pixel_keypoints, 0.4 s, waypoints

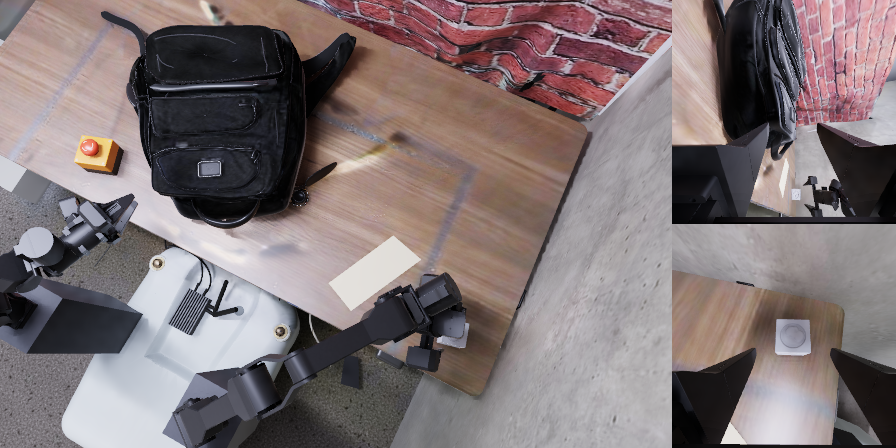R 224 216 1039, 57 32 76, -21 95 -24, 86. L -428 -45 1036, 69 -64 33, 27 -20 -94, 56. Camera 1150, 0 -25 -97

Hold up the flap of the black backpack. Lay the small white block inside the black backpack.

R590645545617625540609697540 L275508543314444533324457522
